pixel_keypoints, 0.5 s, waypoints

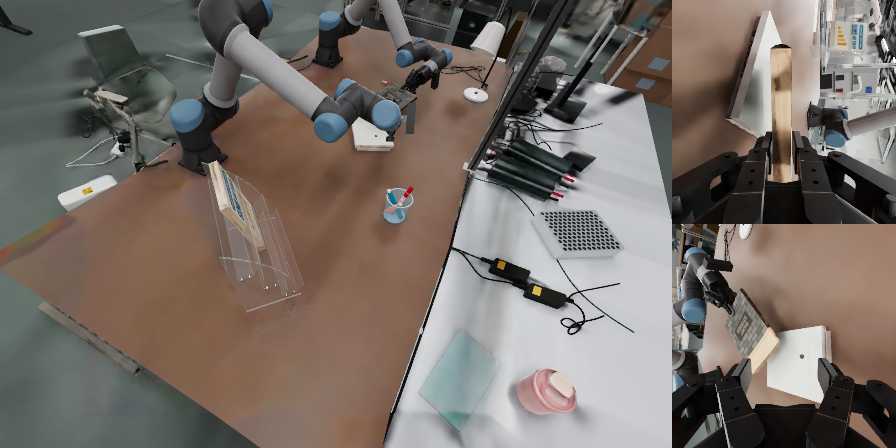R 201 -366 1084, 23 -26 94, -1 96 27, 59. L 318 -628 1426, -75 64 -16, -18 -43 -88, 16. Camera 856, 7 -61 -79

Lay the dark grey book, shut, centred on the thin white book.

R554345500556331500555365500 L574314458552330463553335453
